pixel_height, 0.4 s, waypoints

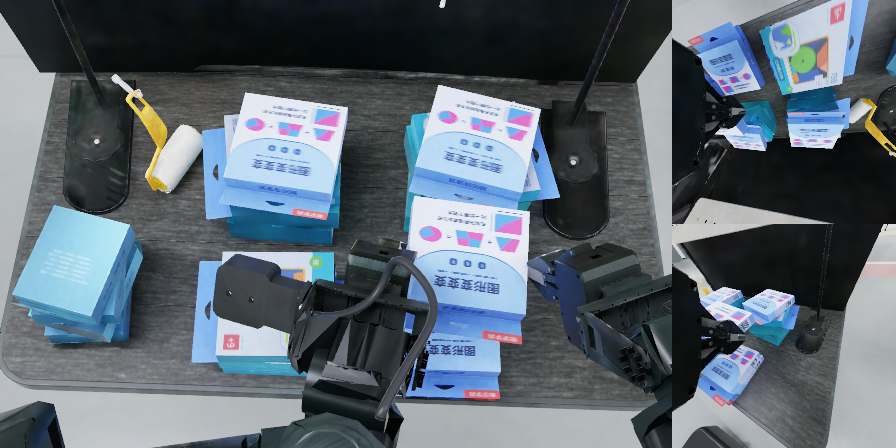R 200 746 302, -27 76 59, 24 64 -73, 0. L 57 743 315, 22 71 67, 14 -71 69, 0. Camera 907, 0 91 42, 100 0 0

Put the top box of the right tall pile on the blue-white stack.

R523311112499494500500 L385307112499497500500
